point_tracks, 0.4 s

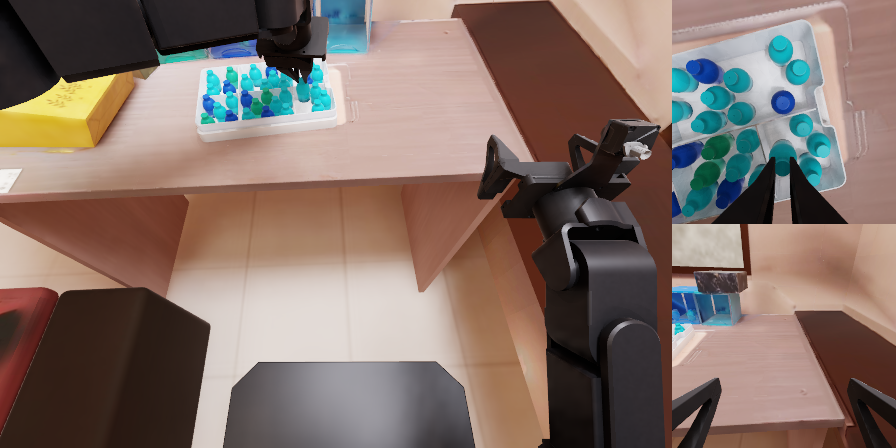R 249 -100 375, 2 -85 53, 100 0 -3, 99. L -61 -260 524, 3 19 98, 100 8 -5, 11. Base. Camera 400, -1 -50 -87
0: (573.5, 225.6, 0.311)
1: (486.3, 144.9, 0.377)
2: (583.2, 144.2, 0.373)
10: (288.4, 16.2, 0.406)
11: (310.1, 76.1, 0.523)
12: (292.8, 75.2, 0.525)
base: (0.000, 0.000, 0.000)

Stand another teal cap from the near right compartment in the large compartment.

0: (573.5, 225.7, 0.311)
1: (486.3, 144.9, 0.377)
2: (583.2, 144.1, 0.373)
10: (286.4, -5.7, 0.385)
11: (308.6, 61.9, 0.502)
12: (293.4, 61.0, 0.503)
